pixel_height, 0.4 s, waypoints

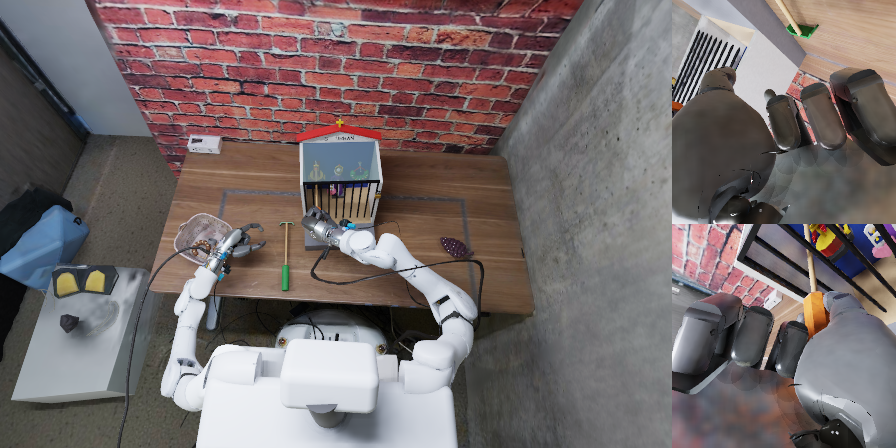R -42 1180 654, -2 42 91, 100 0 3, 25, tips -19 -139 247, -17 -173 247, -3 -137 150, 18 -140 143, 34 -152 127. L -250 1316 621, 88 41 24, -26 -1 97, 39, tips -48 142 238, -47 190 238, -19 146 142, 0 151 132, 19 159 122. Camera 1457, 2 89 46, 100 -2 0

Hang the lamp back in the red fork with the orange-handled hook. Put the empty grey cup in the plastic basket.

R317213270500500500475t500500500i500500500m500500500 L262237141500500500499t500500500i500500500r500500500
